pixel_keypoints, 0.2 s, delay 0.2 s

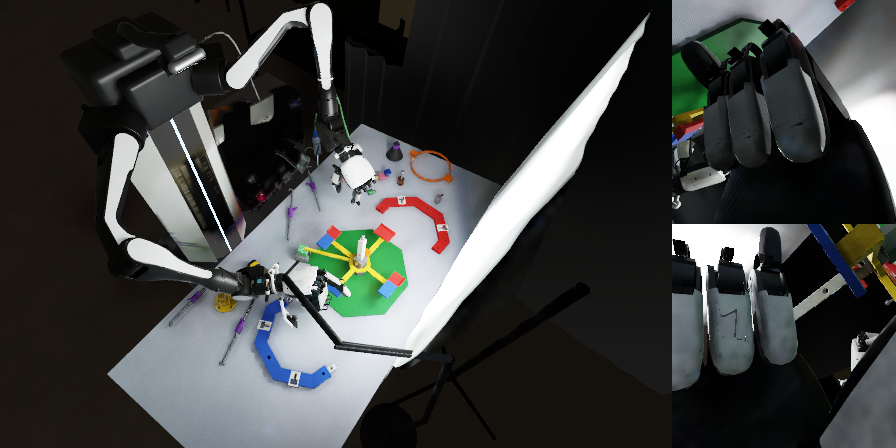R -17 211 990, 68 19 71, -72 37 59, 95, tips 35 127 69, 35 6 77, 23 74 8, 39 72 -5, 53 72 -17. L 35 -95 1196, -42 76 49, 74 60 -31, 47, tips 29 -109 73, 30 -36 77, 20 -74 9, 32 -73 -5, 47 -73 -20. Camera 1024, 0 -54 -84

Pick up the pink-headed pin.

R461611500 L520394540514449535496430537t500498500i500502500
